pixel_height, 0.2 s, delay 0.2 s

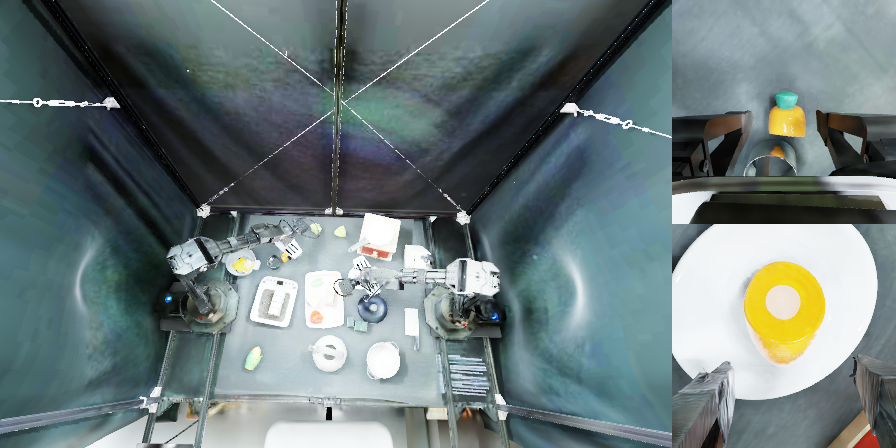R 139 1185 346, -9 96 27, -43 -28 86, 44. L -174 1193 449, 3 100 7, 73 3 -68, 51. Camera 1238, 2 90 44, 100 -2 0

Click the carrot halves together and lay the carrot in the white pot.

R364276027499500497501 L288253030501500498499
